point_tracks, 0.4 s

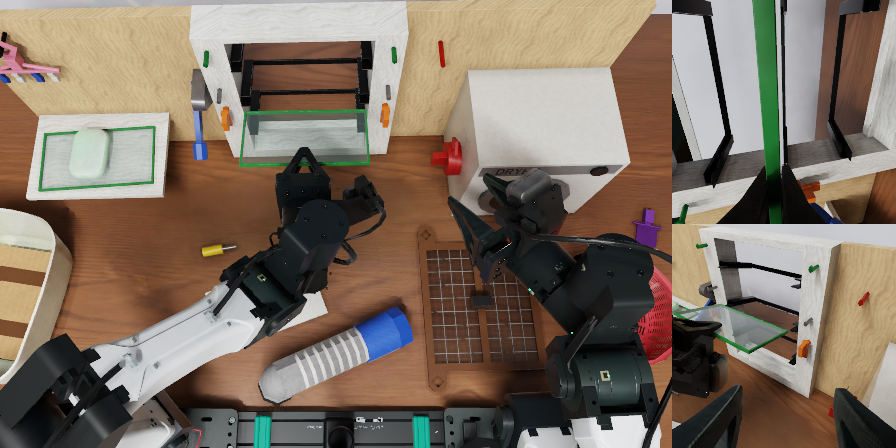R 160 -34 661, -54 -71 46, 83 -52 18, 48. L -42 -90 773, -2 -83 55, 0 55 83, 5. Camera 914, 0 -33 -94
0: (547.5, 271.9, 0.605)
1: (450.9, 209.9, 0.654)
2: (497.0, 180.2, 0.667)
10: (304.2, 231.9, 0.707)
11: (305.7, 163.5, 0.783)
12: (304.8, 151.6, 0.763)

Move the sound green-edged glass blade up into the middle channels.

0: (547.6, 271.8, 0.605)
1: (450.9, 209.9, 0.654)
2: (496.9, 180.2, 0.667)
10: (302.8, 217.8, 0.719)
11: (304.4, 150.7, 0.794)
12: (303.8, 141.1, 0.777)
